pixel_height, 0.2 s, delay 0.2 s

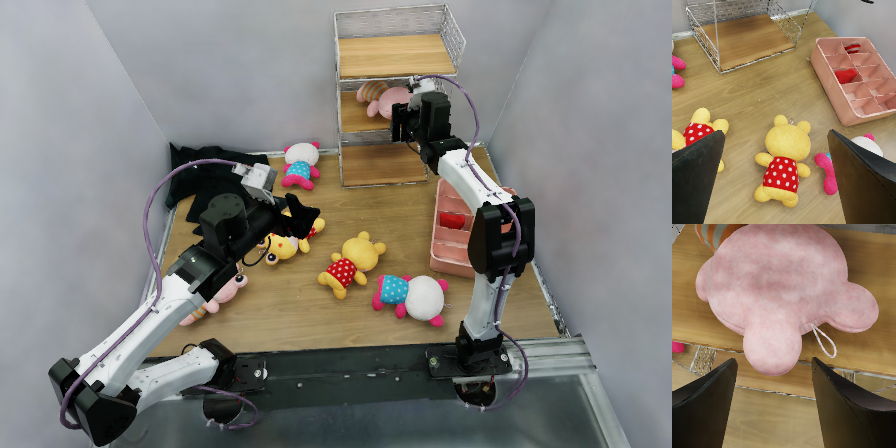R 169 651 778, -24 27 93, 97 0 25, 59. L -94 601 459, 57 14 81, 81 -27 -52, 82. Camera 935, -2 83 56, 100 3 0

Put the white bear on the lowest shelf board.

R406139288494494489501 L299205334
